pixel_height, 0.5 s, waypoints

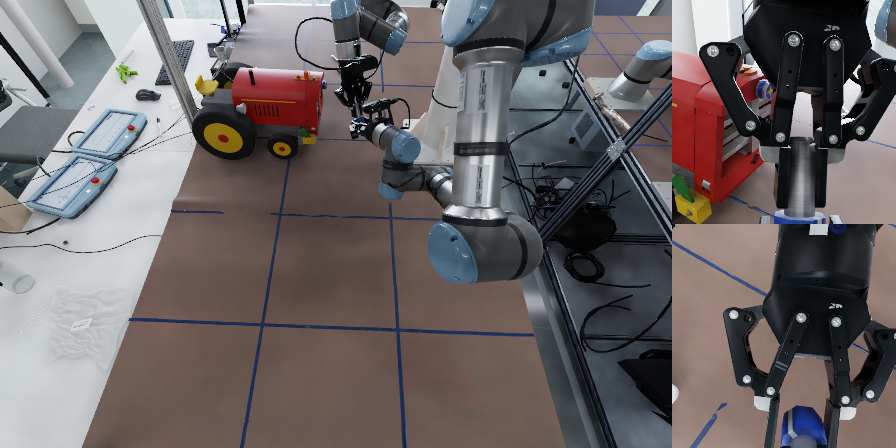R 67 743 957, 16 91 -39, -86 -7 -50, 21. L 77 769 938, -36 41 84, 91 -4 41, 43. Camera 1009, 0 83 56, 100 0 0

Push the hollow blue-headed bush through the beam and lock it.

R358109269500511494479 L370135288500500501501
